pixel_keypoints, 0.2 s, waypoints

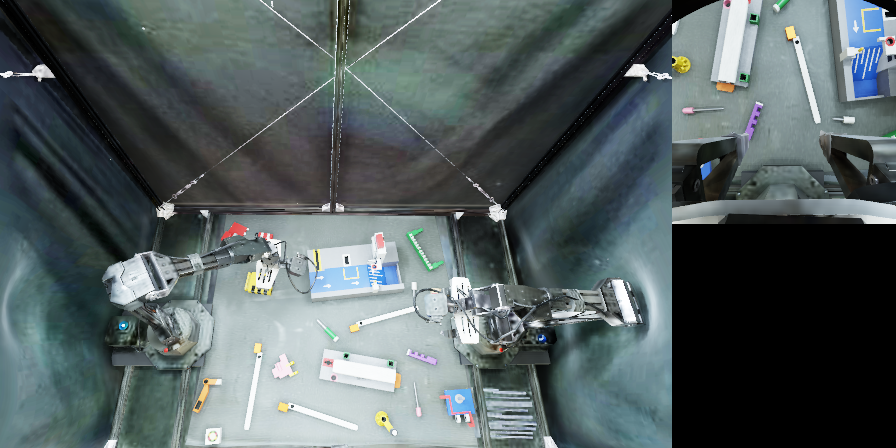R 270 239 966, -32 40 86, -1 -91 42, 62. L -208 157 1201, -3 43 90, 14 -89 43, 48. Camera 1219, 3 -43 -90

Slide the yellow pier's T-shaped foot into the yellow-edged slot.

R635625500607665500604616500 L429557510436564507432590510
